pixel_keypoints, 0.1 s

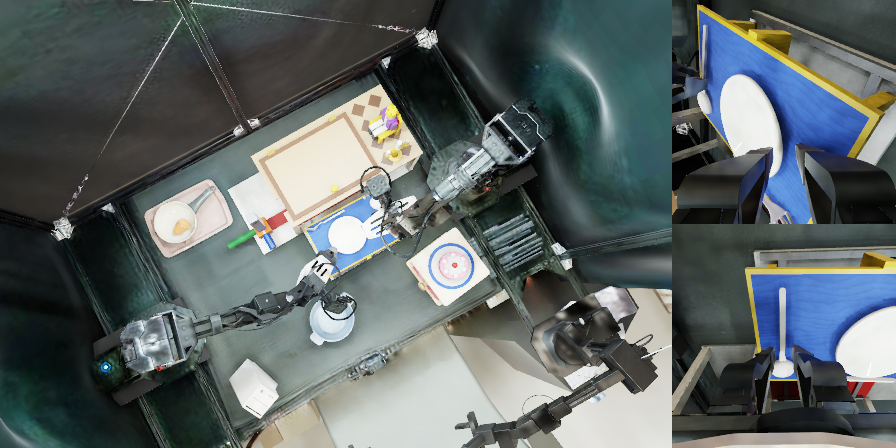R 122 -26 1367, -16 -16 97, -88 47 -7, 16. L -10 74 1353, 48 -46 74, -46 59 66, 15. Camera 1459, 0 -14 -99

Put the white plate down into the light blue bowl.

R558496500551482500541489500 L475574497495544498502531494
